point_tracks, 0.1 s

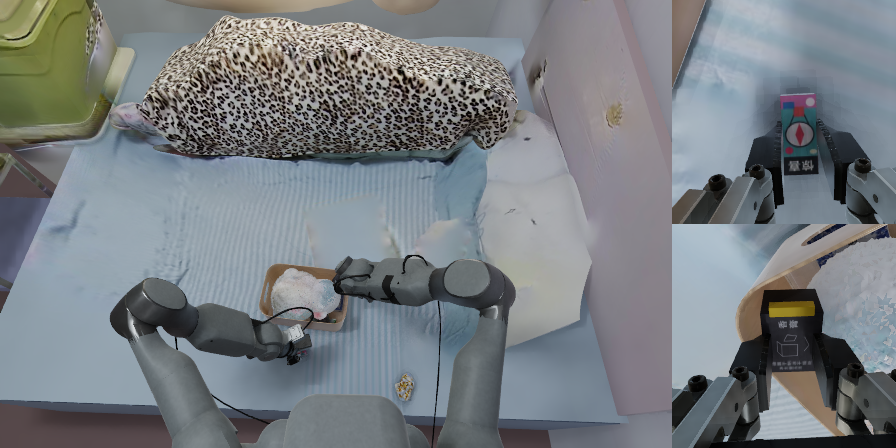R 11 188 1372, -20 15 97, -60 76 -25, 26. L -123 431 1355, 20 41 89, 36 82 -45, 20. Camera 1413, 0 -48 -88
0: (347.3, 279.1, 1.256)
1: (343.2, 274.5, 1.378)
2: (335.0, 285.4, 1.366)
10: (288.1, 348.7, 1.248)
11: (300.9, 359.4, 1.345)
12: (297.1, 347.8, 1.364)

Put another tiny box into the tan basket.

0: (346.1, 278.5, 1.258)
1: (342.8, 272.0, 1.382)
2: (332.3, 286.0, 1.367)
10: (288.0, 348.8, 1.247)
11: (300.2, 357.5, 1.348)
12: (297.6, 349.6, 1.361)
